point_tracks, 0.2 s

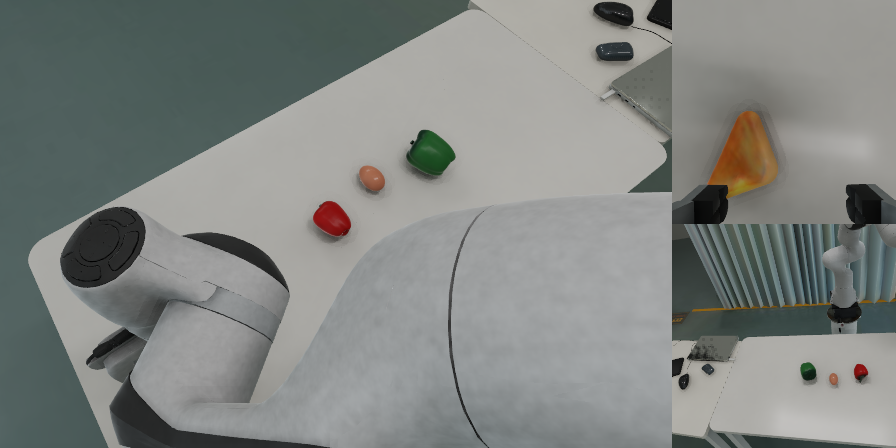R -179 143 582, 0 45 89, 80 -53 27, 66. Camera 755, 0 -46 -89
0: (172.8, 305.3, 0.475)
1: (173.6, 350.3, 0.571)
2: (230.6, 311.9, 0.594)

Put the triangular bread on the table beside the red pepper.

0: (141.1, 336.5, 0.515)
1: (145.7, 373.5, 0.610)
2: (201.7, 338.0, 0.633)
